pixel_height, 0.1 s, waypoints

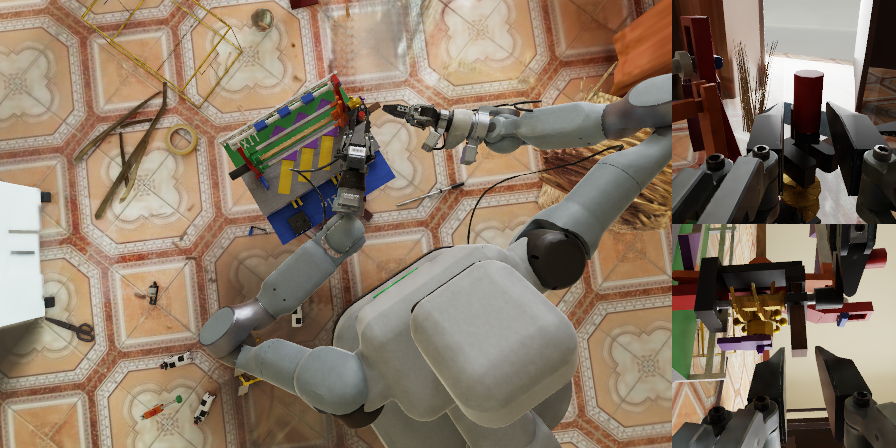R 127 1085 344, -97 1 23, -1 -100 1, 19. L 63 1048 322, 14 0 99, 99 -1 -14, 24. Camera 1533, 0 100 5, 100 0 0

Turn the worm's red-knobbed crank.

R392109449500501500499 L361114494500500500499
